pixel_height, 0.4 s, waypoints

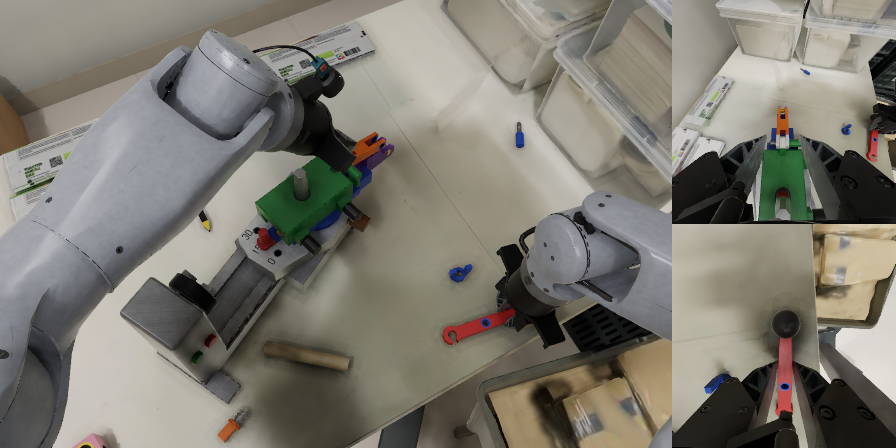R 244 793 258, -11 99 -3, 32 0 -95, 16. L 2 614 437, 44 80 40, 67 0 -74, 40. Camera 809, 0 89 46, 100 0 0

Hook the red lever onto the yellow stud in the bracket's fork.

R508302047505499503484 L338142195500500500499
